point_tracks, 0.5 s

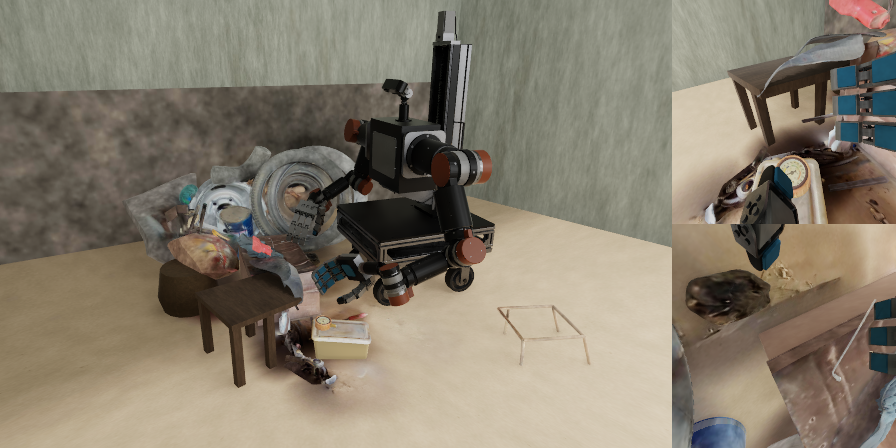R -146 57 2292, -20 89 42, 66 -20 73, 128, tips -102 -39 148, -158 -192 133, -125 -205 133, -97 -224 130. L -13 263 1644, -71 61 -36, -67 -41 62, 73, tips -102 56 141, -118 146 144, -88 158 142, -59 170 138. Camera 1035, 0 -94 -34
0: (311.9, 214.3, 2.242)
1: (297.8, 238.0, 2.239)
2: (317.7, 231.8, 2.346)
3: (-0.102, -0.039, 0.148)
4: (-0.158, -0.192, 0.133)
5: (-0.125, -0.205, 0.133)
6: (-0.097, -0.224, 0.130)
10: (354.6, 273.7, 1.687)
11: (324.2, 288.3, 1.672)
12: (340.8, 301.0, 1.615)
13: (-0.102, 0.056, 0.141)
14: (-0.118, 0.146, 0.144)
15: (-0.088, 0.158, 0.142)
16: (-0.059, 0.170, 0.138)

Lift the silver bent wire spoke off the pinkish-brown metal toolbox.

0: (311.8, 213.8, 2.248)
1: (297.7, 237.7, 2.241)
2: (317.2, 231.4, 2.353)
3: (-0.102, -0.040, 0.148)
4: (-0.158, -0.193, 0.132)
5: (-0.124, -0.205, 0.133)
6: (-0.096, -0.224, 0.130)
10: (354.6, 273.8, 1.687)
11: (324.0, 288.2, 1.673)
12: (341.0, 301.2, 1.614)
13: (-0.101, 0.056, 0.141)
14: (-0.118, 0.145, 0.144)
